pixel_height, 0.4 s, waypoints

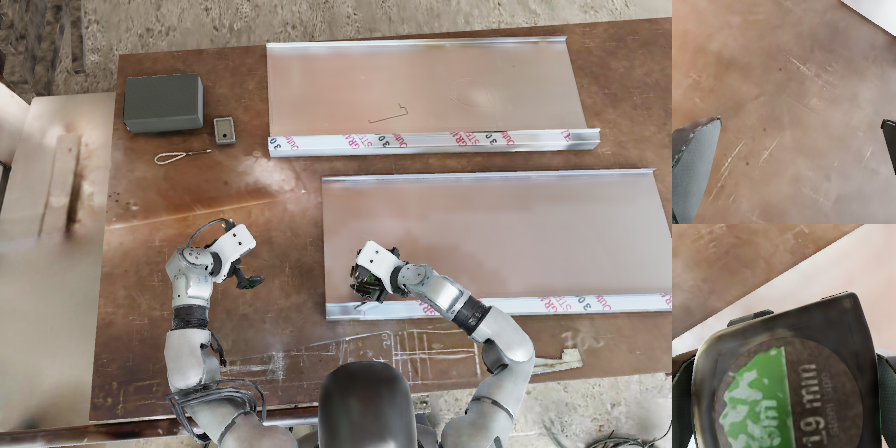R 62 1032 316, -58 73 36, 52 0 85, 72. L -169 1014 326, 53 80 27, 55 -8 -83, 81. Camera 1126, 0 93 38, 100 0 0

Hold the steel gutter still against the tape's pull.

R368259042499499501459 L250264113500500500501
